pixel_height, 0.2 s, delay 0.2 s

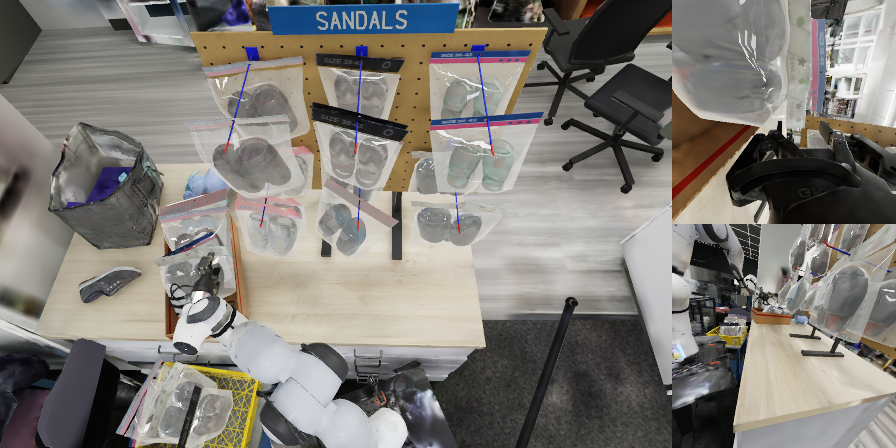R -494 1211 556, -3 38 92, -1 -92 38, 67. Camera 1447, -6 87 49, 100 6 0

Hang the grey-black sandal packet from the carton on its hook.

R217256221510497501499
